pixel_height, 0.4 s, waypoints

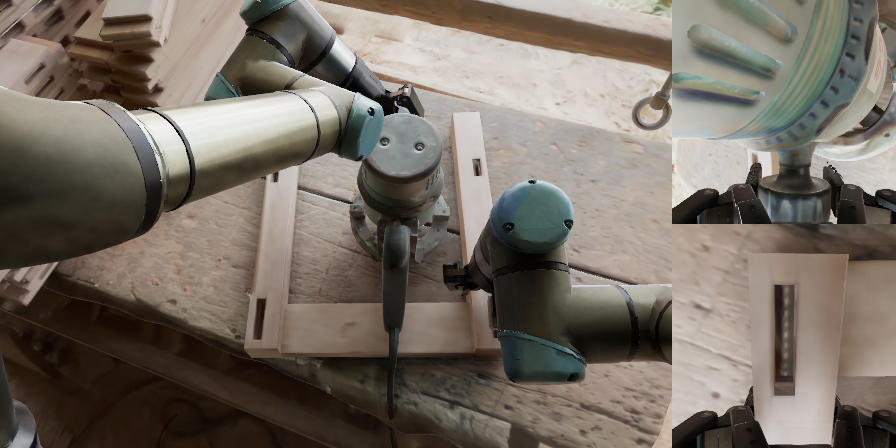R 171 743 325, 2 98 19, -100 2 4, 51. L 64 637 530, 60 78 -16, -78 62 11, 54. Camera 768, -7 85 52, 100 8 0

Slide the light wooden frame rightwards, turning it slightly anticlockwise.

R496281028501498500460 L417143128500498501460
